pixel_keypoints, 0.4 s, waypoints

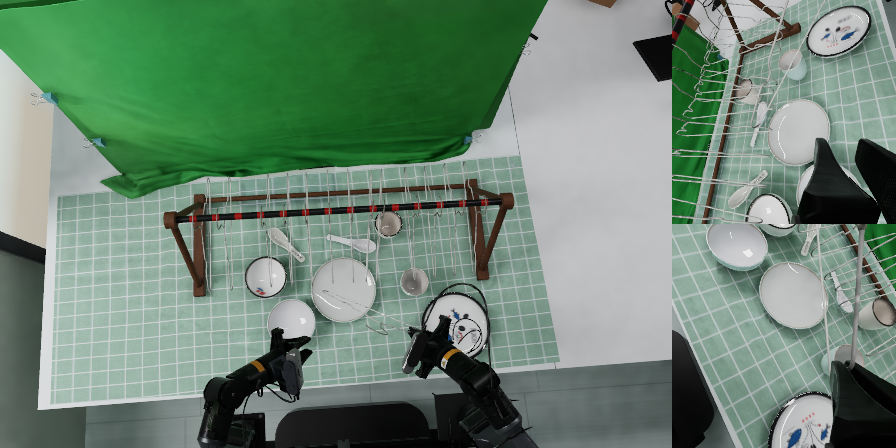R 180 249 1264, -45 -27 85, 37 -92 -10, 2. L -69 276 1242, 67 -27 69, 11 96 27, 25. Camera 1524, 0 -24 -97

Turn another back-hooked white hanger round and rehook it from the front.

R609698481591650487597645488 L431711507472694509470663508
